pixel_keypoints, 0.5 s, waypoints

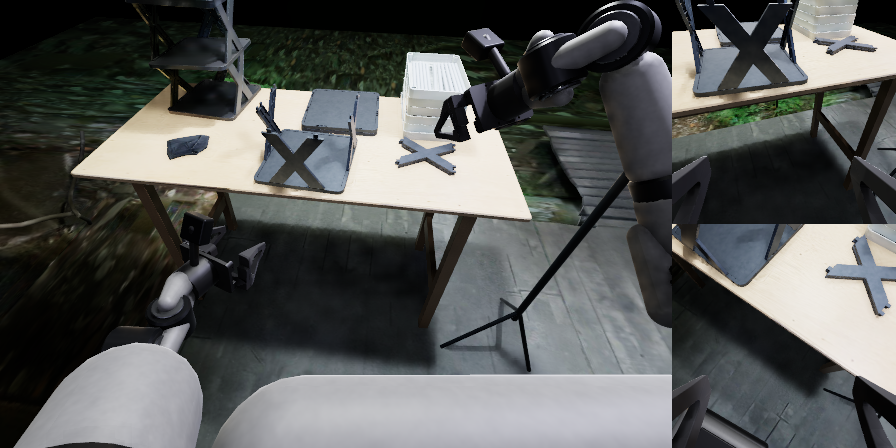R 212 -168 564, -31 10 94, 89 -33 33, 90. L -179 30 622, 44 -51 74, 90 33 -30, 89. Base. Camera 580, 1 -69 -72

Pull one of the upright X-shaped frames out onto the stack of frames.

R683303500600364501647343498 L357585500428538501384510499 B520486511
